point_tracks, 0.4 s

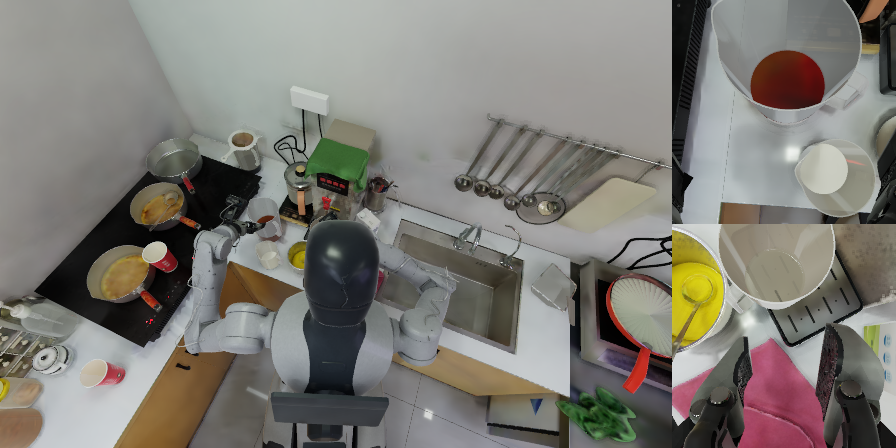R -3 48 1255, -41 -10 91, 76 -59 27, 43. L -345 -19 1224, 23 -36 91, 95 28 -13, 121. Camera 1314, 3 -50 -86
0: (348.1, 240.0, 1.146)
1: (329.3, 240.3, 1.246)
2: (341.0, 231.1, 1.263)
10: (234.0, 230.6, 1.115)
11: (266.1, 224.1, 1.215)
12: (233.9, 214.5, 1.233)

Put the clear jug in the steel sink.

0: (335.2, 236.8, 1.157)
1: (317.7, 240.0, 1.256)
2: (328.1, 230.1, 1.274)
